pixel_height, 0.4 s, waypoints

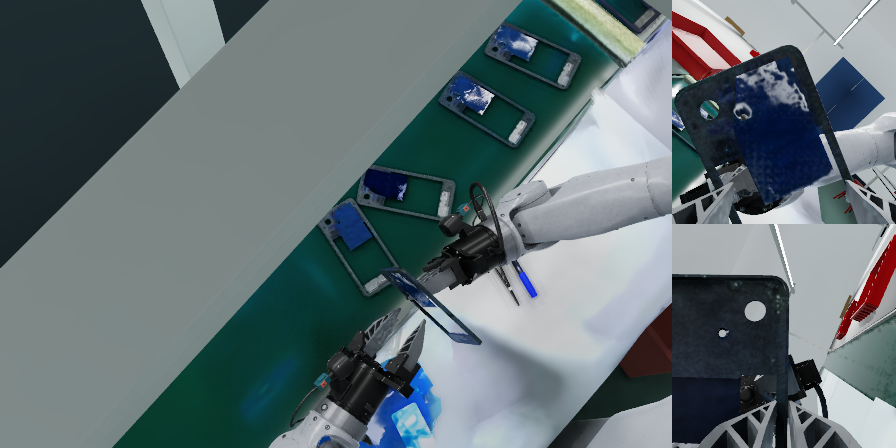R 114 1216 211, -81 -22 -55, -37 91 17, 5. L 106 1179 166, 57 1 82, 59 -70 -40, 53. Camera 1390, 0 97 25, 100 0 0

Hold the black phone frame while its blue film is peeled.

R414295171507501509495 L404316217488501492501
